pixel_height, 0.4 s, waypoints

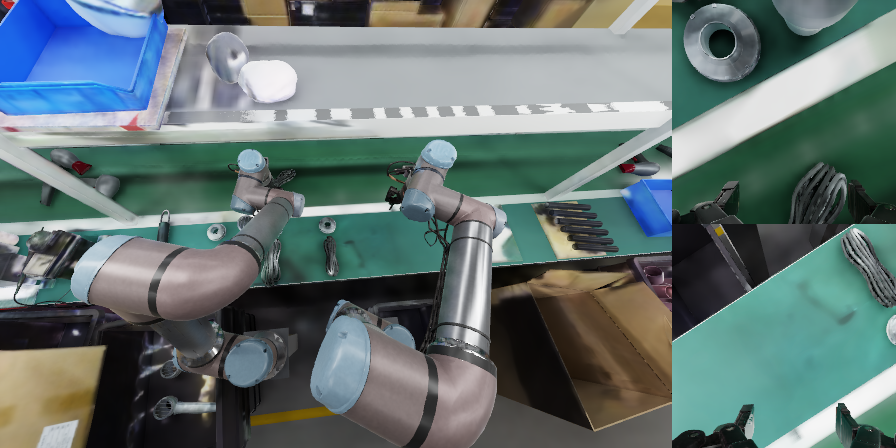R 272 742 377, 0 100 1, -88 0 47, 69. L -233 900 534, -2 97 23, -92 -10 38, 87. Camera 988, 5 92 40, 100 -6 0

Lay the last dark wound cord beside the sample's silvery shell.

R401211246500500500501 L277174070474543503501
